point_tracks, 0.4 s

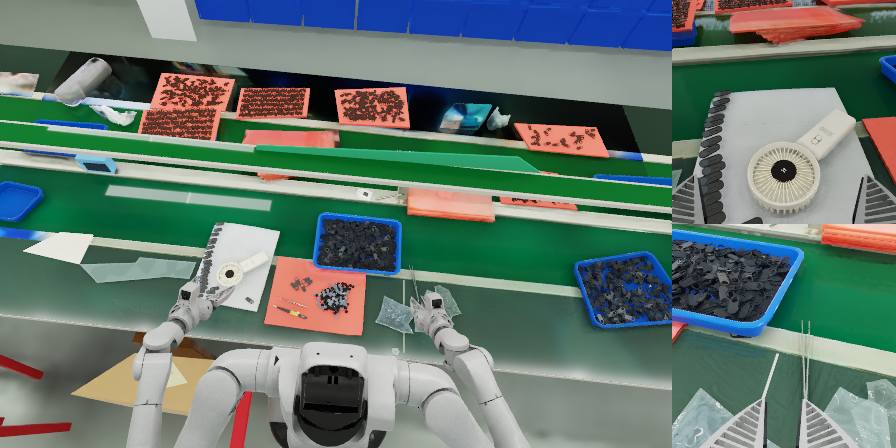R 286 268 1403, -11 -23 97, 99 -11 9, 25. L -410 202 1353, 17 -36 92, 97 22 -9, 119. Camera 1424, 3 -49 -87
0: (429.1, 315.8, 1.287)
1: (411.4, 301.3, 1.401)
2: (423.8, 299.6, 1.405)
10: (197.6, 303.0, 1.244)
11: (234.3, 288.5, 1.347)
12: (195.7, 278.9, 1.360)

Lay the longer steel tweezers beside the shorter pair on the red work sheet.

0: (432.9, 316.1, 1.288)
1: (415.2, 301.5, 1.402)
2: (428.1, 300.1, 1.406)
10: (197.7, 303.0, 1.244)
11: (234.5, 288.6, 1.347)
12: (195.5, 278.9, 1.360)
